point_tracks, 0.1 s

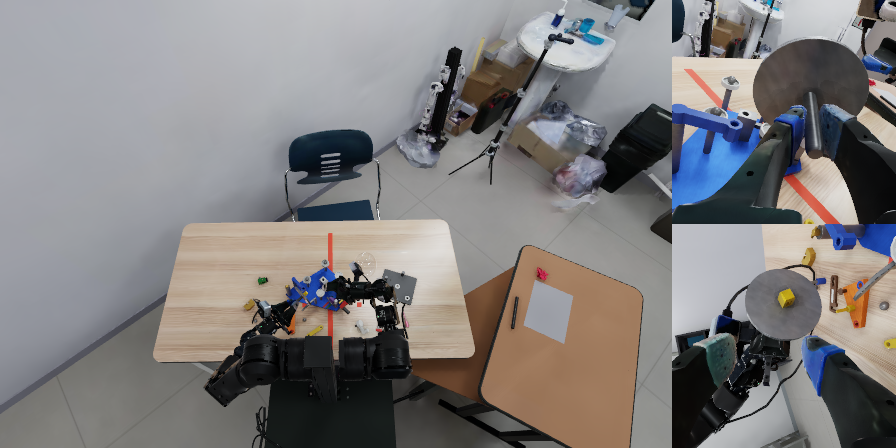R -30 225 1193, -89 8 45, 42 52 74, 41. L -140 271 1225, 73 -63 25, 59 40 -70, 10. Camera 1359, -1 -53 -85
0: (359.6, 290.6, 1.139)
1: (323.0, 286.8, 1.170)
2: (331.0, 293.7, 1.216)
10: (269.0, 326.0, 1.194)
11: (298.0, 304.1, 1.214)
12: (293.6, 299.3, 1.235)

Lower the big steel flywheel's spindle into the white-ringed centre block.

0: (359.6, 290.6, 1.139)
1: (323.1, 286.8, 1.171)
2: (330.9, 293.6, 1.215)
10: (272.5, 323.4, 1.198)
11: (300.5, 300.9, 1.211)
12: (297.7, 297.4, 1.225)
